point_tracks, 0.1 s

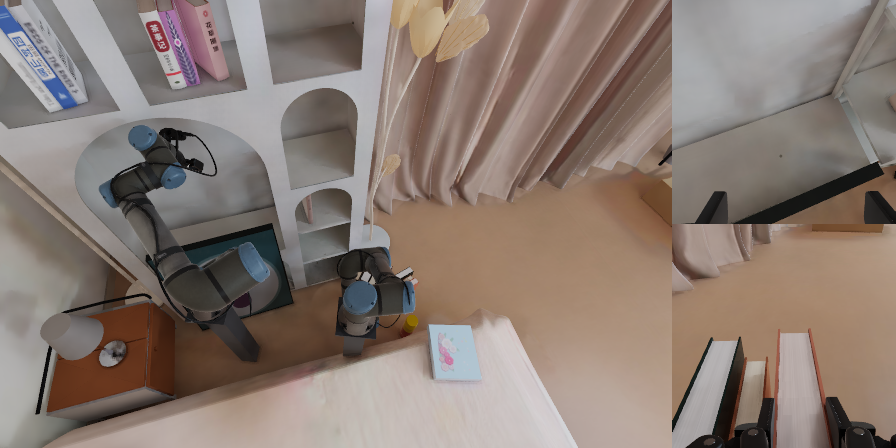R 398 383 2001, 78 -12 62, 50 71 -50, 36. L -560 -207 1277, 3 13 99, 100 6 -4, 88. Camera 2142, 0 -57 -82
0: (388.7, 292.8, 1.927)
1: (399.6, 284.2, 2.015)
2: (405.2, 291.7, 1.987)
10: (173.4, 159.7, 1.158)
11: (203.4, 170.4, 1.275)
12: (175.8, 169.0, 1.279)

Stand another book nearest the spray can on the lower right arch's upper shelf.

0: (389.0, 292.4, 1.922)
1: (401.7, 286.2, 2.001)
2: (403.7, 288.8, 1.991)
